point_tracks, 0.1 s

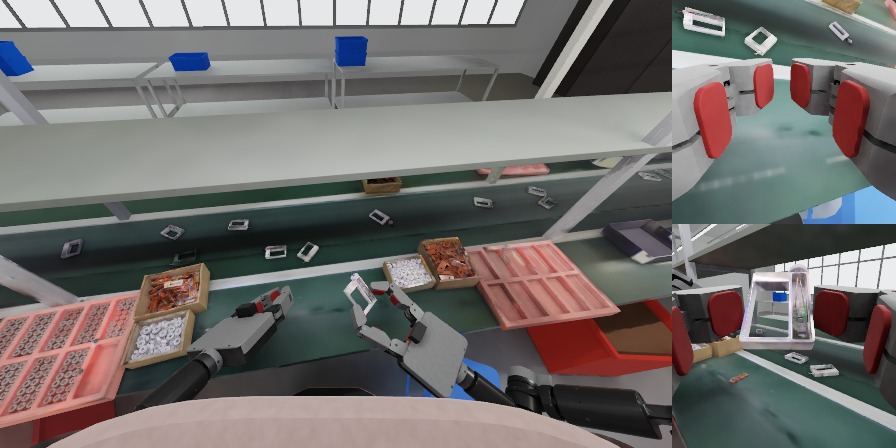R 66 187 589, -78 -55 29, 60 -56 57, 33. L -155 203 668, 28 -18 94, 93 -21 -32, 21. Base. Camera 813, 1 -68 -73
0: (401.0, 326.9, 0.554)
1: (355.7, 303.2, 0.574)
2: (366.6, 288.2, 0.604)
10: (259.4, 315.2, 0.555)
11: (289.6, 291.6, 0.662)
12: (277.9, 293.1, 0.675)
base: (0.000, 0.000, 0.000)

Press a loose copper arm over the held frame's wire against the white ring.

0: (401.0, 326.9, 0.554)
1: (356.6, 301.8, 0.577)
2: (365.7, 289.4, 0.601)
10: (258.8, 316.7, 0.559)
11: (287.6, 293.3, 0.668)
12: (275.8, 295.0, 0.680)
